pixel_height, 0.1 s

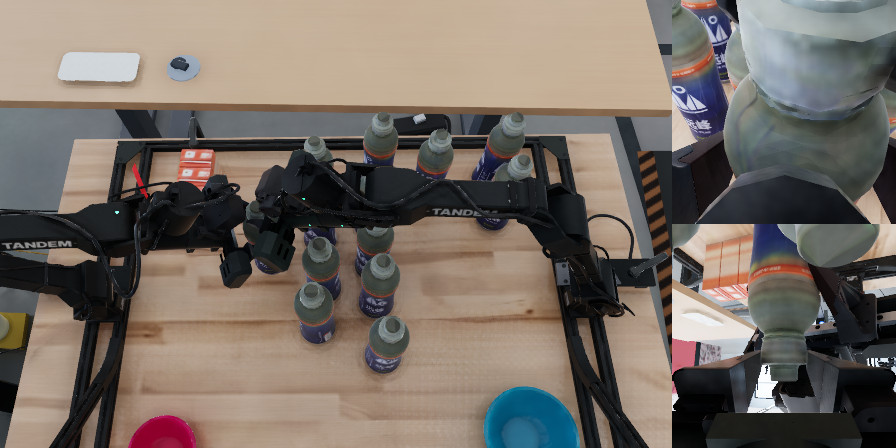R -134 757 377, -79 56 25, -30 0 -96, 39. L -135 829 377, 80 54 27, 31 1 -95, 64. Camera 1018, -1 91 42, 100 1 0

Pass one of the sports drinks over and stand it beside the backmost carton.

R259212261500500499515 L265229189500500499459
